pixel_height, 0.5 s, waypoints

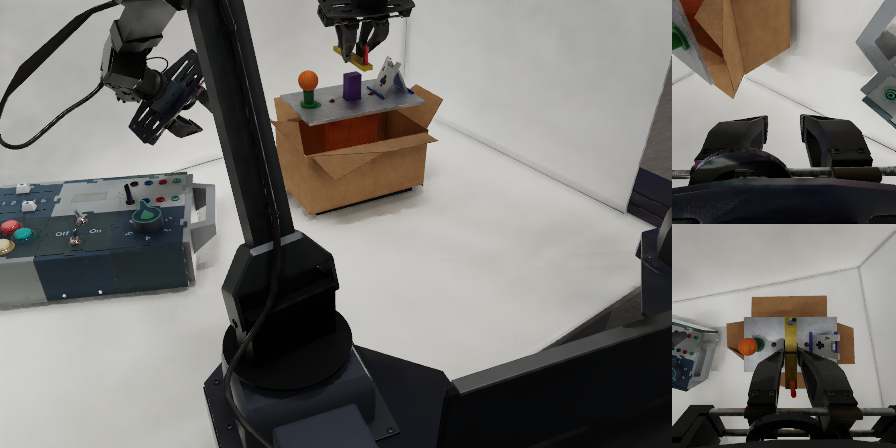R 32 318 980, -18 91 37, 90 1 43, 17. L -213 398 894, 31 65 70, -67 67 -32, 29. Camera 586, 0 56 83, 100 0 0

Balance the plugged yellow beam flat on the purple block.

R354056259499501500486 L202117188500500500499
